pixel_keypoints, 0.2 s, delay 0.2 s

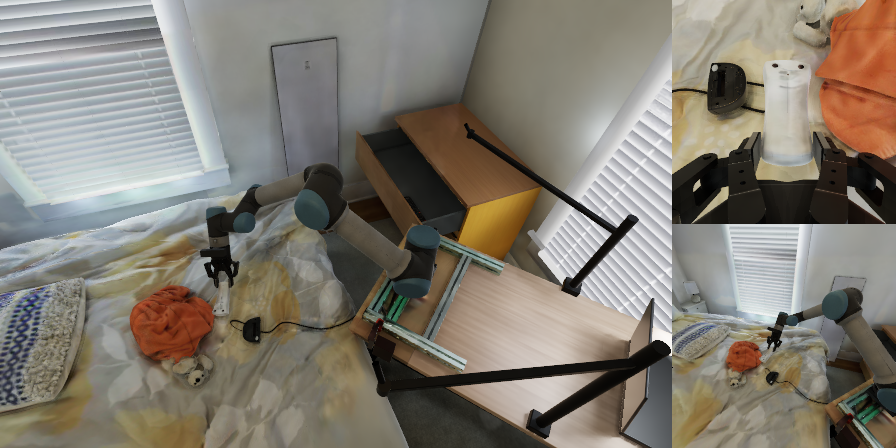R -442 234 1488, 5 98 19, -100 3 9, 45. Camera 1393, 0 -65 -76

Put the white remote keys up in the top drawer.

R388543500394586503388585501
